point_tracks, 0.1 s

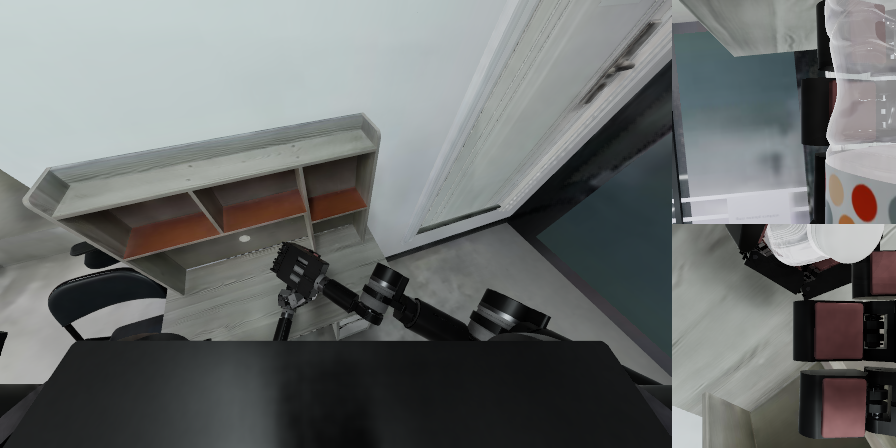R -114 179 745, -60 55 58, -13 -78 61, 12, tips -21 92 161, -24 132 160, -38 116 104, -36 135 80. L -50 218 819, 45 -78 -42, -43 22 -87, 0, tips -20 -101 152, -24 -94 116, -32 -110 91, -30 -132 70. Base. Camera 1269, -1 -61 -79
0: (322.5, 259.2, 0.675)
1: (303.7, 278.9, 0.736)
2: (303.4, 270.6, 0.755)
3: (-0.021, 0.092, 0.161)
4: (-0.024, 0.132, 0.160)
5: (-0.038, 0.116, 0.104)
6: (-0.036, 0.135, 0.080)
10: (310.6, 299.8, 0.870)
11: (321.8, 281.4, 0.810)
12: (324.3, 279.0, 0.828)
13: (-0.020, -0.101, 0.152)
14: (-0.024, -0.094, 0.116)
15: (-0.032, -0.110, 0.091)
16: (-0.030, -0.132, 0.070)
base: (0.000, 0.000, 0.000)

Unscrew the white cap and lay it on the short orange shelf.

0: (321.8, 255.6, 0.682)
1: (304.6, 277.9, 0.738)
2: (302.9, 270.3, 0.755)
3: (-0.020, 0.092, 0.163)
4: (-0.025, 0.132, 0.160)
10: (309.5, 299.6, 0.869)
11: (321.6, 282.5, 0.807)
12: (324.4, 280.3, 0.824)
13: (-0.021, -0.100, 0.152)
14: (-0.025, -0.094, 0.117)
15: (-0.032, -0.111, 0.092)
16: (-0.030, -0.133, 0.070)
